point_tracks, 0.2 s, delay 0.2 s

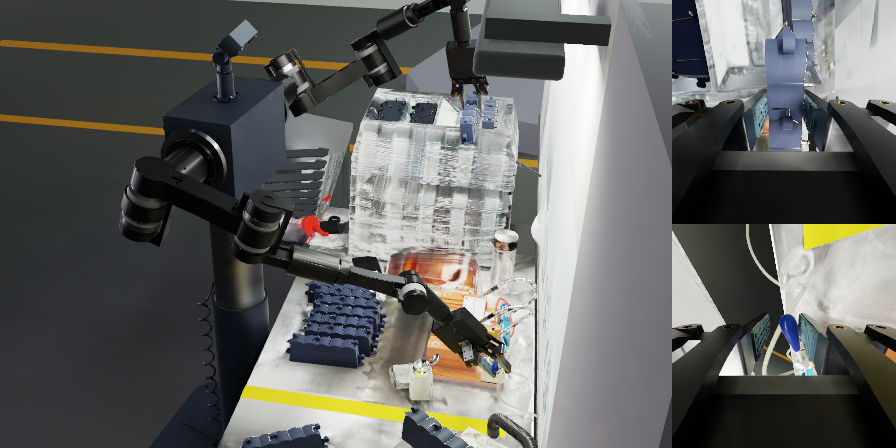R 396 351 2056, 67 63 40, -71 38 59, 34. L 385 -333 2391, 22 72 66, 95 1 -32, 34. Base. Head 8 45. Camera 1425, 0 -87 -49
0: (469.3, 340.0, 2.008)
1: (508.4, 365.3, 2.040)
2: (489.9, 371.6, 2.072)
10: (467.3, 70.8, 2.312)
11: (481.8, 106.0, 2.383)
12: (462.9, 106.7, 2.400)
base: (0.000, 0.000, 0.000)
head: (0.138, 0.783)

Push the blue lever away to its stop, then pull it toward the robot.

0: (469.9, 339.4, 2.008)
1: (509.0, 364.6, 2.039)
2: (490.6, 371.0, 2.071)
10: (460.5, 48.8, 2.459)
11: (468.7, 85.7, 2.527)
12: (452.3, 85.5, 2.537)
head: (0.137, 0.782)
